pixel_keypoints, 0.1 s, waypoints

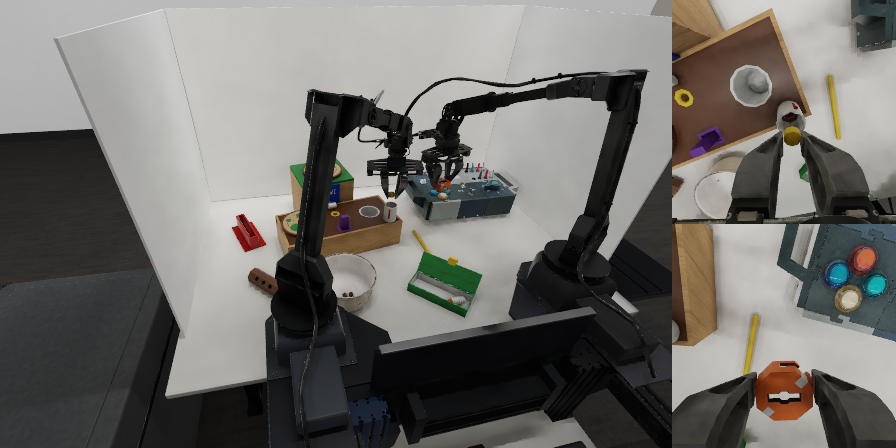R 313 -124 976, 0 81 59, 91 -25 34, 44. L 160 -87 932, 2 73 68, 100 2 -5, 16. Camera 664, 0 -81 -59

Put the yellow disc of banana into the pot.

R612382501601440508606437493 L560408511560462510550461509
